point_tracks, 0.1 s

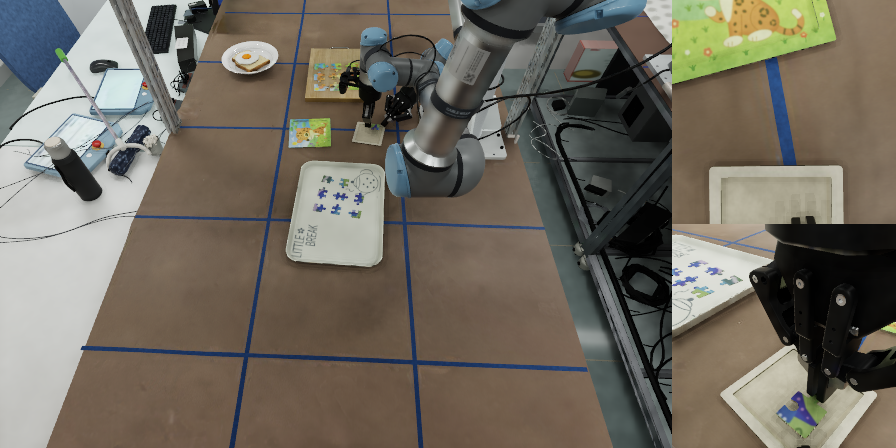R 171 -354 1445, -64 71 29, -53 -69 50, 0. L 111 -348 1427, 1 59 81, 22 -79 57, 7. Camera 984, -1 -59 -81
0: (408.6, 95.6, 1.410)
1: (386.5, 124.6, 1.440)
2: (383.2, 121.4, 1.450)
10: (370.0, 94.0, 1.330)
11: (368.7, 120.7, 1.435)
12: (367.3, 125.8, 1.419)

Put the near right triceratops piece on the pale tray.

0: (408.5, 95.7, 1.412)
1: (386.5, 124.7, 1.443)
2: (383.1, 121.4, 1.453)
10: (369.6, 92.6, 1.311)
11: (368.1, 120.5, 1.414)
12: (367.1, 124.3, 1.402)
